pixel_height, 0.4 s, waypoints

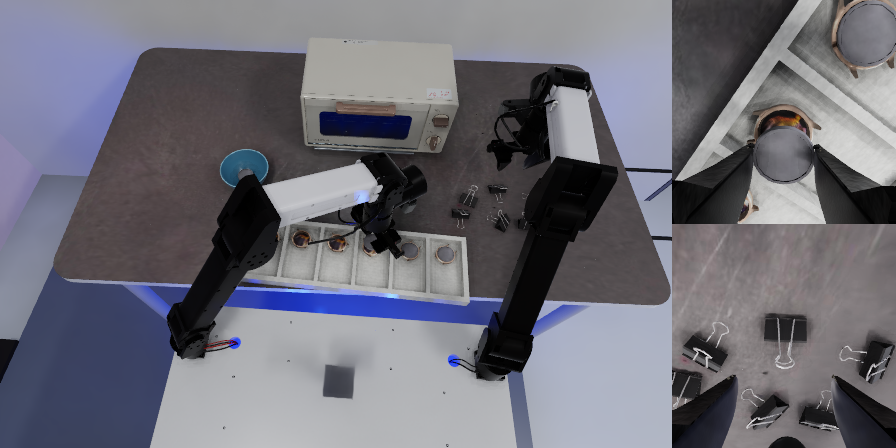R 426 752 581, 0 100 1, 99 0 10, 58. L 95 800 411, 3 100 2, 49 0 -87, 38. Camera 857, 1 87 49, 100 -2 0

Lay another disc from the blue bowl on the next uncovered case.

R513167105500500500501 L373242038500500500491
